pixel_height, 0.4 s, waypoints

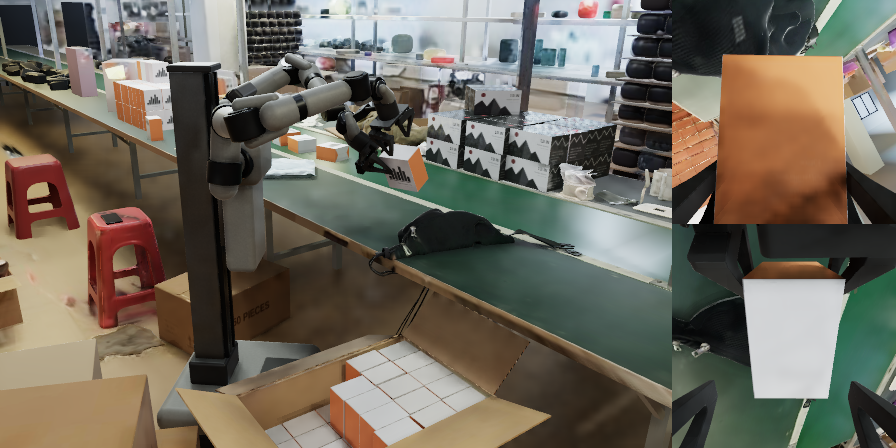R 167 341 1574, 33 89 32, 57 -45 69, 83. L 167 415 1632, 81 47 -35, 56 -45 70, 62. Camera 1092, 0 34 94, 100 0 0

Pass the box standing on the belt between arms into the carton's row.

R401147738500501501502 L395164678499499499460
